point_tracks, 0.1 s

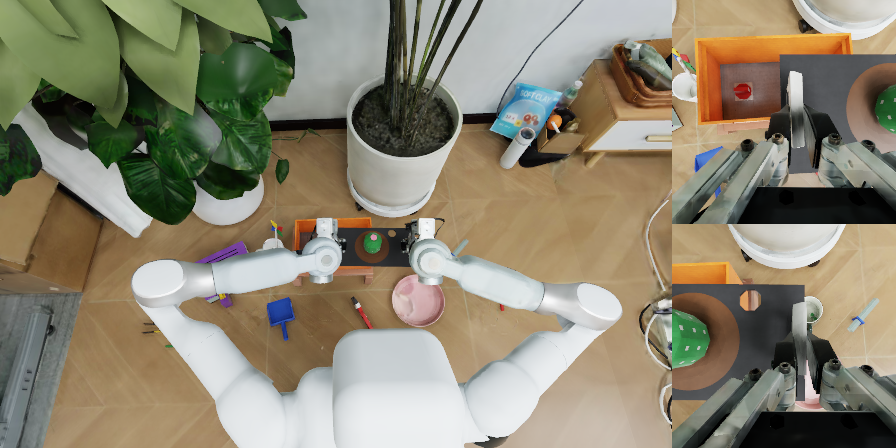R 239 54 1171, 3 -9 100, 100 0 -3, 10. L -5 55 1178, 10 -9 99, 99 1 -10, 11. Camera 1506, -2 -41 -91
0: (418.7, 247.1, 1.052)
1: (406.8, 241.2, 1.172)
2: (416.3, 241.2, 1.171)
10: (329.9, 246.7, 1.059)
11: (339.2, 241.2, 1.176)
12: (329.6, 241.0, 1.179)

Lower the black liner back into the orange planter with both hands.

0: (406.4, 241.3, 1.057)
1: (396.7, 235.8, 1.177)
2: (403.0, 235.7, 1.176)
10: (319.7, 241.7, 1.065)
11: (328.1, 236.3, 1.183)
12: (321.9, 236.2, 1.185)
